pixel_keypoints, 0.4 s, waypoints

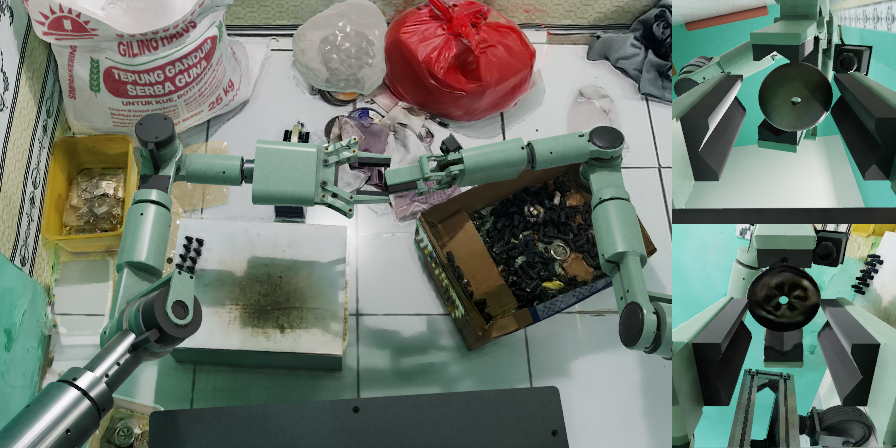R 87 -64 1157, -98 19 -4, 1 23 97, 34. L 71 -68 1157, 100 6 -3, 6 -97 23, 44. Camera 1355, 0 -40 -92

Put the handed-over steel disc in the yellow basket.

R636415499560430501558443497 L468426501547408499545457502
